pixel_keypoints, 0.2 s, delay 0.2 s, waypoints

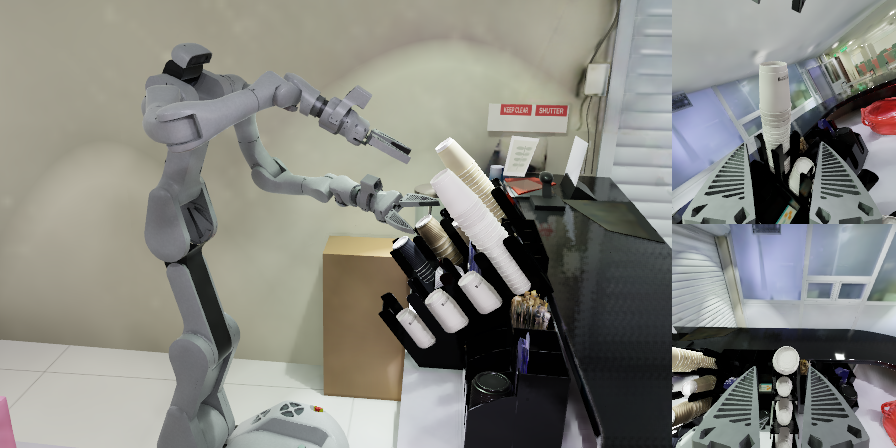R 179 -181 1721, 88 48 6, -12 34 -93, 77. L 248 -22 1868, 68 25 -69, -64 66 -39, 109. Base. Camera 1018, 0 -94 -34

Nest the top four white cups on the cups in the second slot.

R528363500569390502568404498 L556474500573512499601466502 B520502499
